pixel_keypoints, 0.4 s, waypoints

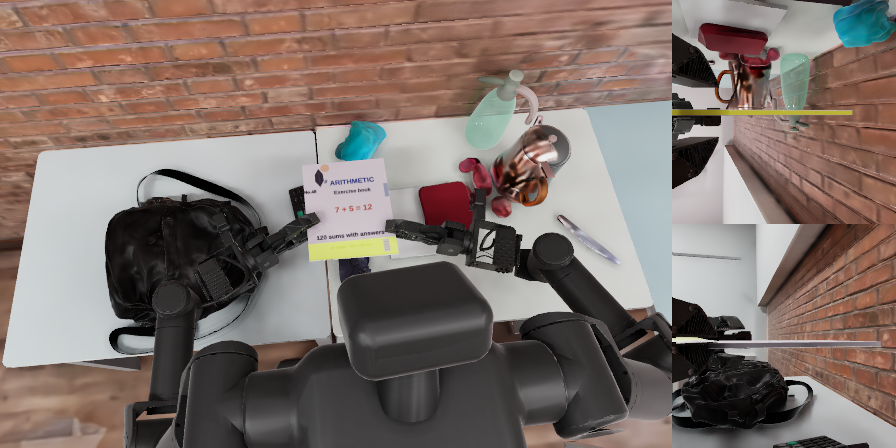R 121 8 949, -98 -20 8, 0 35 94, 5. L -48 -3 954, 84 -50 19, 0 -35 -94, 46. Camera 1102, 0 -35 -94

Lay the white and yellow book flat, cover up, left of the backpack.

R608523500555504503553507497 L432538500479495523479500478
